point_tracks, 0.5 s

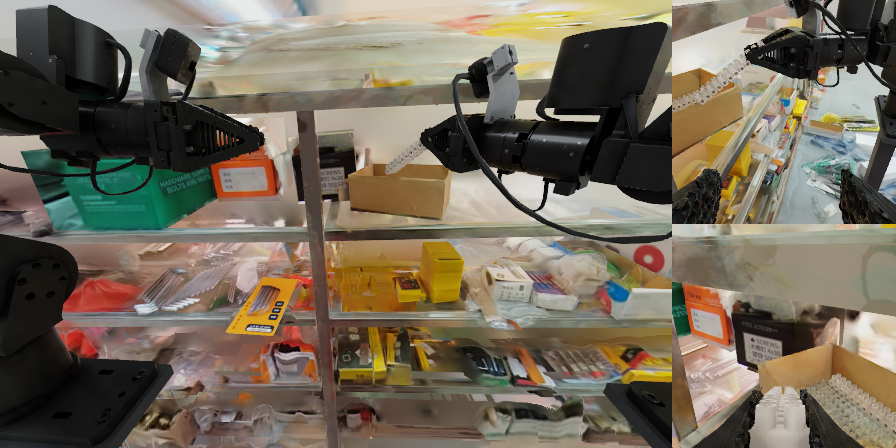R 146 -131 406, -52 -33 79, 86 -22 47, 20. L -101 -101 318, 98 1 20, 19 35 -92, 60. Camera 190, -4 -93 -36
0: (514.6, 145.7, 0.311)
1: (422.8, 138.9, 0.396)
2: (441.0, 137.0, 0.415)
10: (137.6, 131.9, 0.294)
11: (247.5, 141.9, 0.281)
12: (254.6, 137.6, 0.354)

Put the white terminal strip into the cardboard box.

0: (473.7, 159.0, 0.345)
1: (438.0, 141.7, 0.452)
2: (450.0, 141.6, 0.451)
10: (134.9, 132.8, 0.296)
11: (246.2, 144.9, 0.289)
12: (250.7, 141.8, 0.362)
